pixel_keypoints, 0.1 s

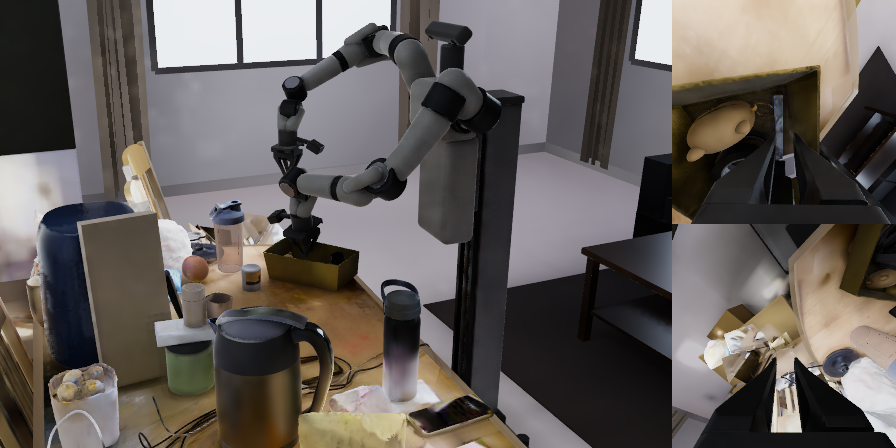R -141 -149 2254, 0 94 33, -36 31 -88, 21. L -82 75 2098, 9 79 60, 57 -54 62, 21. Camera 845, 0 -94 -34

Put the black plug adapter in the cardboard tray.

R452366500455424498451428502 L466477488474523490463538486
